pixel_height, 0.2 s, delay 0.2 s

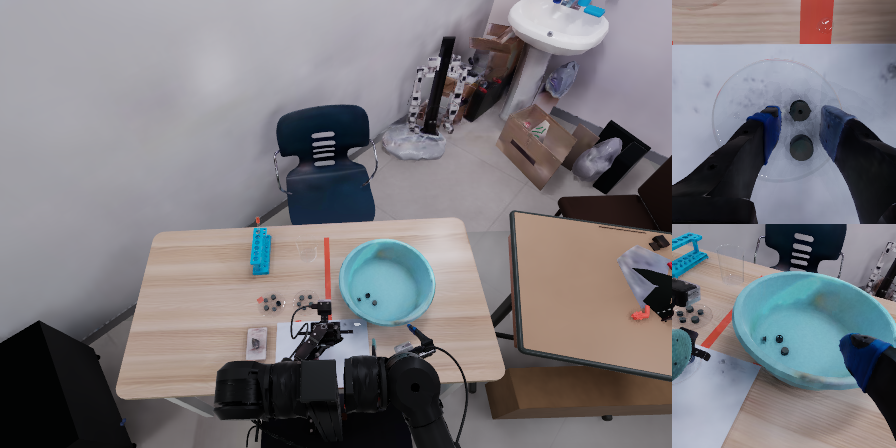R 129 1013 325, -32 18 93, 93 -12 34, 94. L -55 1218 398, -1 94 34, 100 0 3, 24. Camera 1238, -2 83 56, 100 2 0

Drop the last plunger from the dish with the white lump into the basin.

L326332019500500500479
